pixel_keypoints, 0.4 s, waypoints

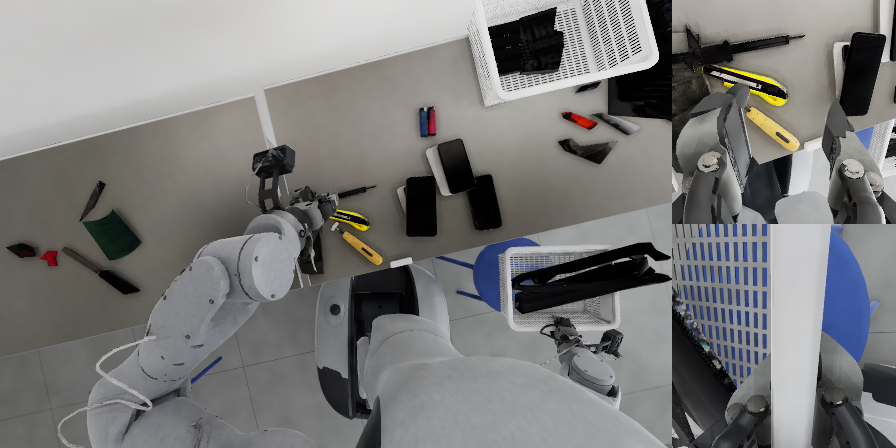R 731 312 872, 39 -34 85, 8 94 34, 6. L -25 -50 519, 34 -42 84, 89 -14 -43, 43. Camera 768, -4 -1 -100

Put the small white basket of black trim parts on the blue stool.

R717665565707627561705632557 L459500500500458503475466498
